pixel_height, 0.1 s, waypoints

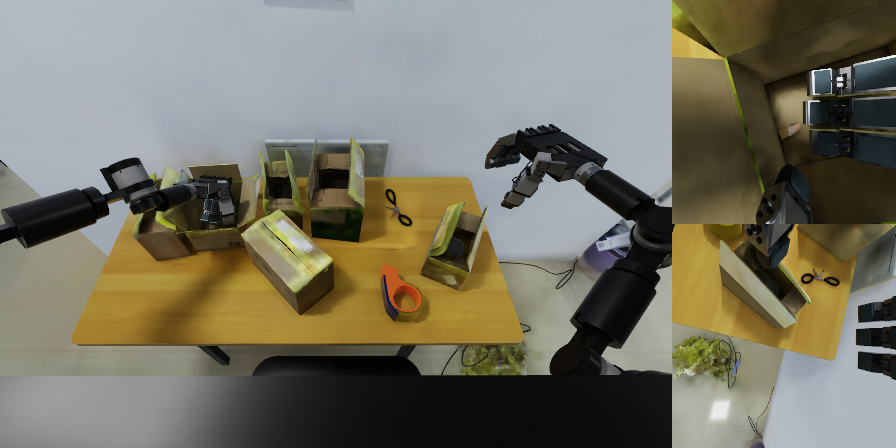R 425 588 527, -7 98 -17, -40 -19 -90, 114, tips -111 -40 144, -162 -174 131, -136 -195 131, -109 -214 123. L -330 790 568, 6 80 -60, -49 54 68, 26, tips -109 69 128, -99 100 125, -72 115 126, -51 135 119. Base. Head 0 54. Camera 860, 0 81 58, 100 0 0

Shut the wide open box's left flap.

R509189272500500500500t499500500i501501500m500500500r500500500 L228223076500501501499t500501500i499501500m500500501r500500500 B500500500 E500500
